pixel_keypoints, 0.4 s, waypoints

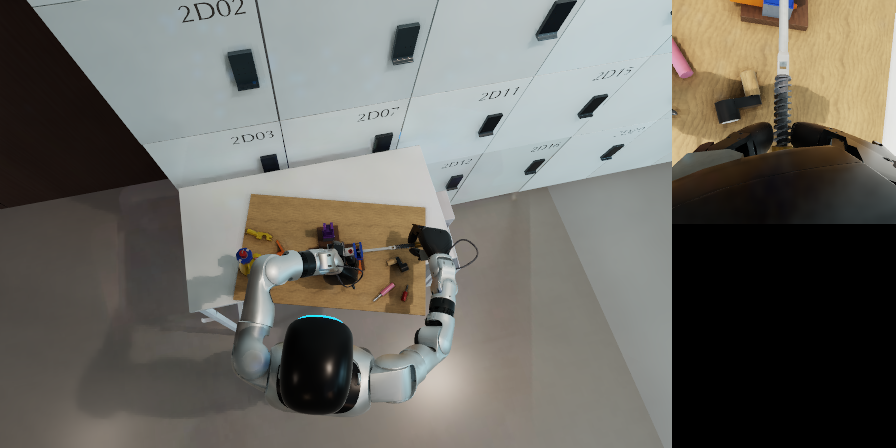R 219 60 1171, -51 20 84, -13 -98 15, 14, tips -26 74 134, -25 94 125, -55 42 57. L 0 82 1162, -11 -58 81, 7 81 59, 56, tips 31 48 129, 35 116 129, 56 43 50. Camera 1181, 1 -36 -93

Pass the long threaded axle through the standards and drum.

R604522501574537501572527499t500500500 L505587500500549489500537511t500500500i500500500
